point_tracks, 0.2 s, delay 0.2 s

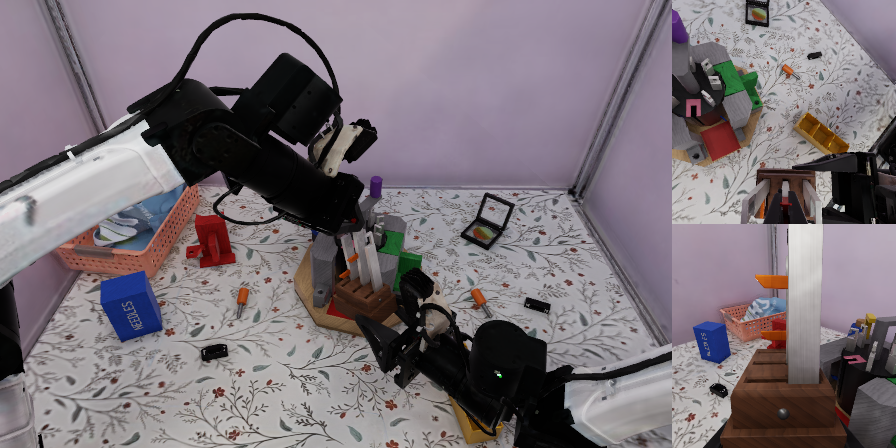R 56 118 605, -69 -45 56, 72 -45 52, 52. L 23 -3 563, 60 35 72, 69 24 -68, 6. Camera 679, 0 -76 -65
0: (450.7, 366.6, 0.538)
1: (358.5, 326.0, 0.586)
2: (394.1, 296.6, 0.624)
10: (291.2, 181.9, 0.477)
11: (361.9, 224.1, 0.554)
12: (347.3, 219.3, 0.572)

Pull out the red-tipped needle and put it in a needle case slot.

0: (450.4, 368.2, 0.540)
1: (368.9, 320.6, 0.601)
2: (384.6, 307.5, 0.618)
10: (280.0, 174.6, 0.465)
11: (355.0, 213.6, 0.545)
12: (343.7, 209.9, 0.558)
